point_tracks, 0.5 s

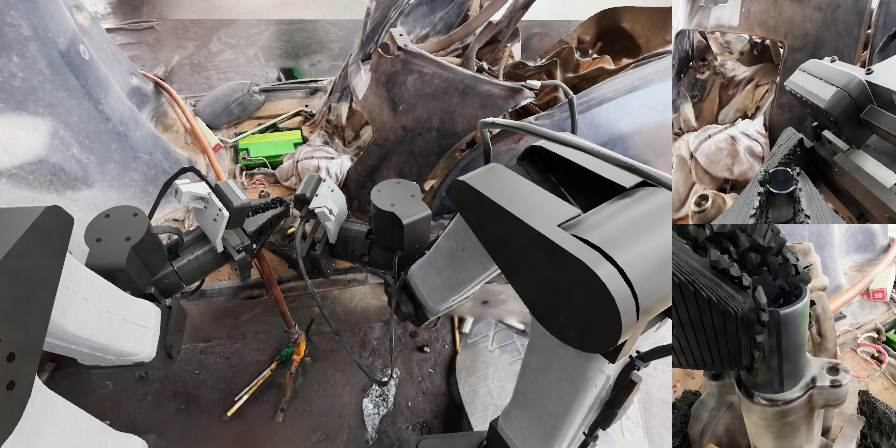R -79 2 569, -92 -20 35, 36 -79 50, 73. L -75 -20 512, 78 -49 39, 62 69 -37, 14. Camera 556, 4 -51 -86
0: (359.3, 243.4, 0.527)
1: (267.3, 251.9, 0.545)
2: (295.0, 201.1, 0.592)
10: (193.6, 256.5, 0.465)
11: (285.8, 217.3, 0.506)
12: (271.0, 199.6, 0.518)

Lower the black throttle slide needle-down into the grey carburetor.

0: (359.2, 243.4, 0.527)
1: (268.5, 249.5, 0.548)
2: (293.7, 203.3, 0.590)
10: (194.1, 257.4, 0.467)
11: (289.2, 222.0, 0.504)
12: (267.9, 196.4, 0.522)
